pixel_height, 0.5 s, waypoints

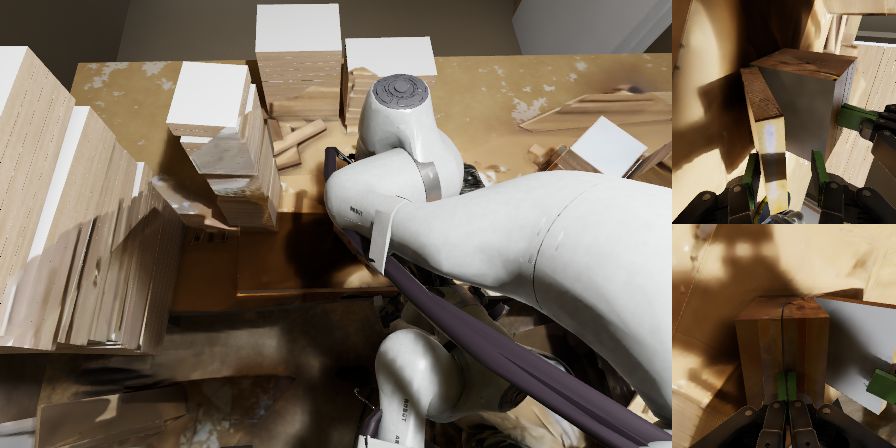R 86 706 331, 0 100 1, 62 1 -79, 1. L 146 733 252, -33 54 78, -33 -84 44, 49. Camera 822, 2 92 38, 100 -2 0

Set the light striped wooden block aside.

R368210100499500500501 L403260057499498499451
